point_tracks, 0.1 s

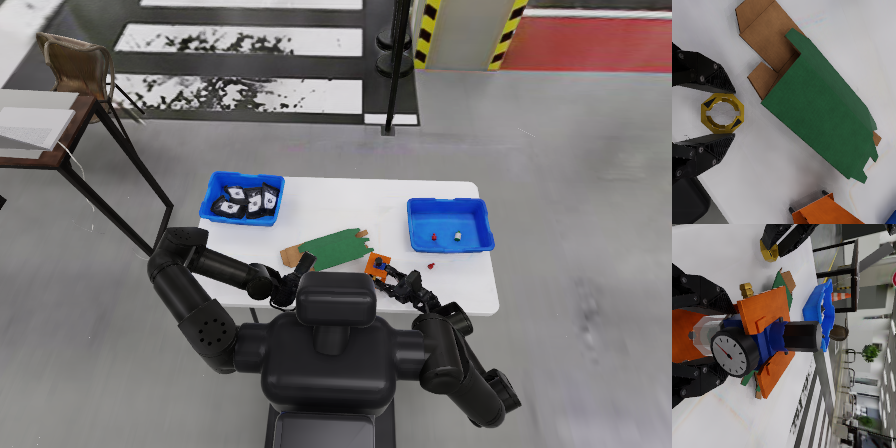R 146 177 1341, -70 -39 60, 67 -65 36, 44. L -89 220 1342, 26 7 96, 85 46 -27, 47. Camera 1323, -1 -50 -86
0: (402.0, 288.0, 1.269)
1: (370.2, 278.1, 1.330)
2: (381.1, 266.0, 1.353)
10: (300.1, 286.7, 1.227)
11: (319.4, 288.2, 1.333)
12: (304.2, 279.1, 1.351)

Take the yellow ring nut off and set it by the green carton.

0: (402.0, 288.0, 1.269)
1: (374.0, 273.9, 1.338)
2: (377.4, 270.1, 1.345)
10: (298.9, 288.1, 1.235)
11: (313.3, 286.5, 1.347)
12: (307.9, 283.2, 1.353)
